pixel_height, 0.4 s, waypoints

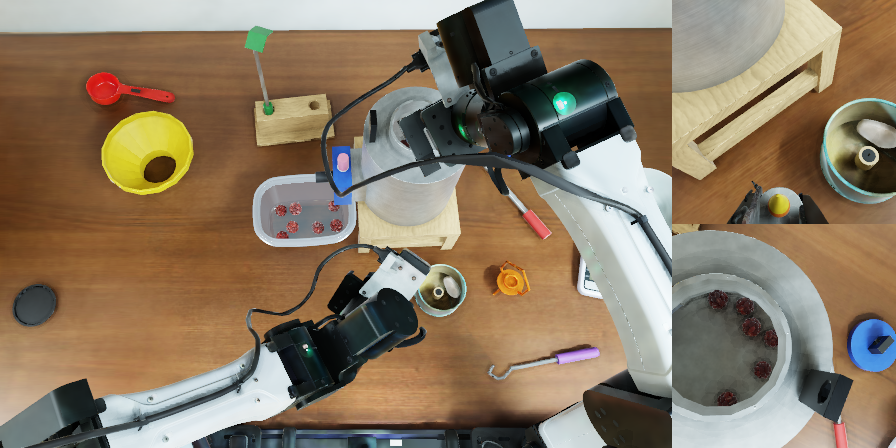R 135 577 346, -4 85 52, 88 -22 43, 95. L 70 763 195, 41 64 65, 82 6 -57, 15. Camera 898, -1 94 35, 100 1 0

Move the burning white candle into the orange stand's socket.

R456117322500500500501 L470286094497540496485
